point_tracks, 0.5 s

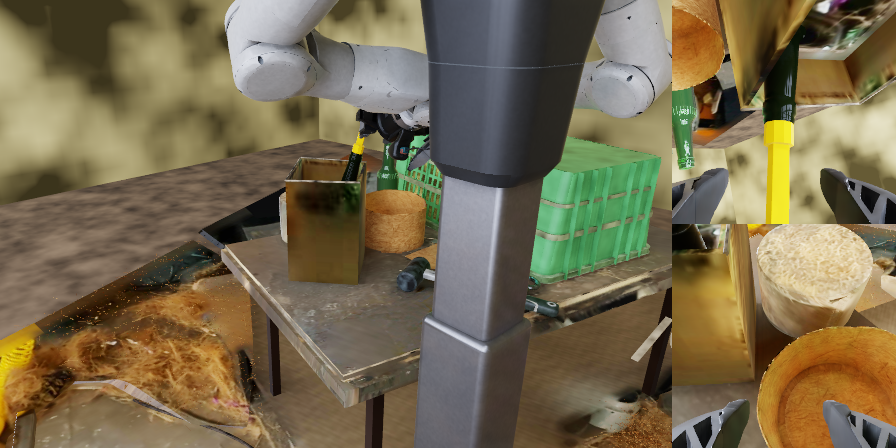R 185 -136 1250, -67 63 39, 20 -36 91, 42. L 81 -182 1109, -36 14 92, -93 -14 -34, 50. Camera 539, 0 -93 -35
0: (454.7, 129.6, 1.203)
1: (414.7, 168.9, 1.222)
2: (416.4, 162.0, 1.278)
10: (402.6, 116.7, 0.999)
11: (359.7, 132.3, 1.097)
12: (390.2, 139.1, 1.121)

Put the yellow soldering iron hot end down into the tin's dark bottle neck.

done
